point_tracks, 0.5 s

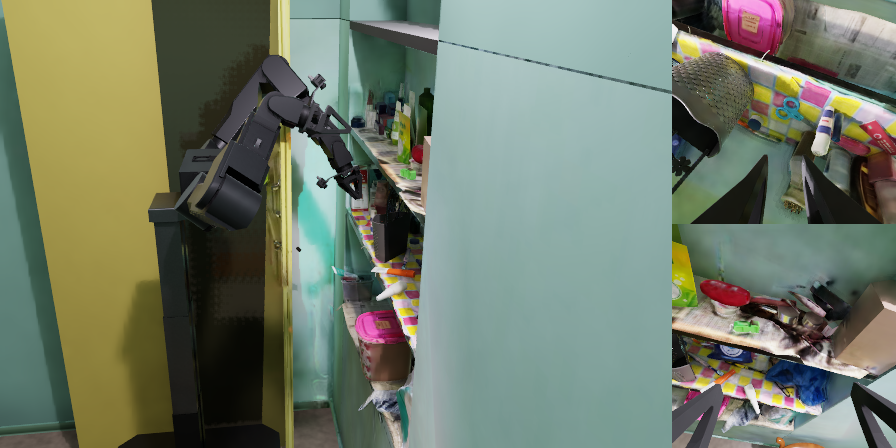R 12 -223 1484, 92 30 25, 24 7 -97, 99. L 69 -92 2023, 43 89 12, -30 2 95, 26. Camera 758, 0 -94 -34
0: (293.8, 113.1, 1.454)
1: (335.0, 132.4, 1.541)
2: (347.2, 128.6, 1.426)
10: (341.3, 162.3, 2.008)
11: (355.0, 196.1, 2.044)
12: (359.6, 195.2, 2.001)

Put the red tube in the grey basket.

10: (342.9, 163.8, 2.047)
11: (353.0, 196.4, 2.099)
12: (362.0, 195.3, 2.062)
